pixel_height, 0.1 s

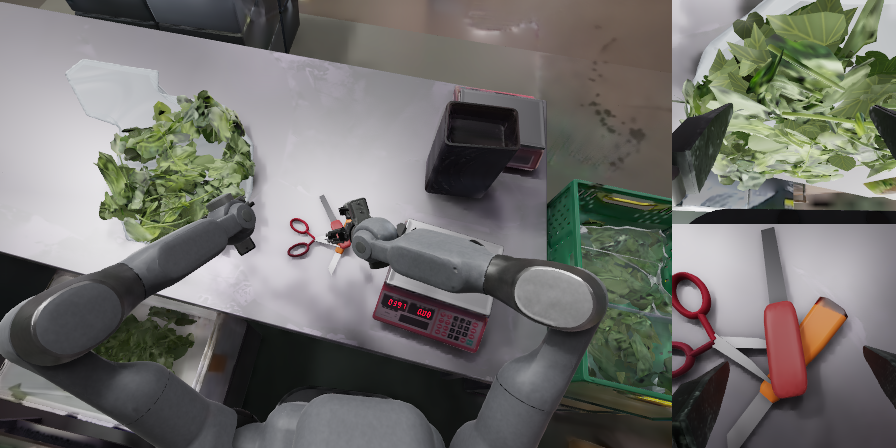R 30 962 453, -18 85 49, 94 0 35, 88. L -327 915 485, -36 79 50, -82 0 -58, 88. Camera 1076, 0 90 44, 100 0 0

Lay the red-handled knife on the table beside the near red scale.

R345228106500500500501 L221211160500500500501
